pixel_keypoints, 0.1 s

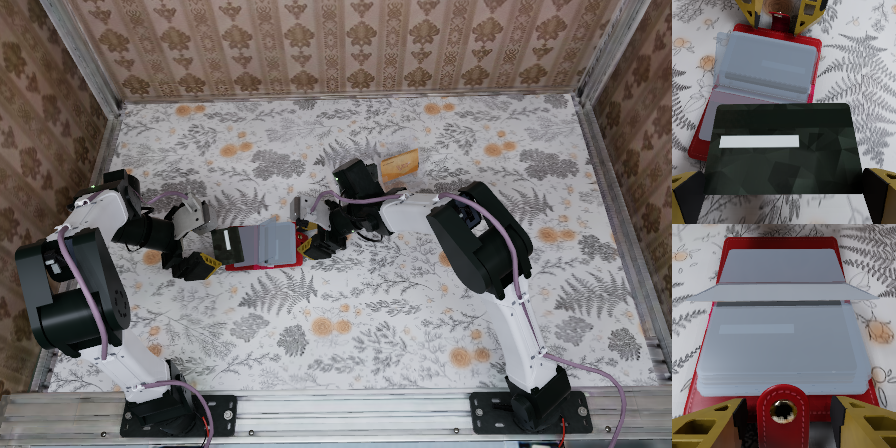R -66 28 1059, -80 33 50, -5 -87 50, 45. L -240 42 982, 72 22 66, 27 79 -55, 84. Camera 947, -3 -50 -86

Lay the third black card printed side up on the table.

R510487486462541482462495486 L313519479377564497363505489
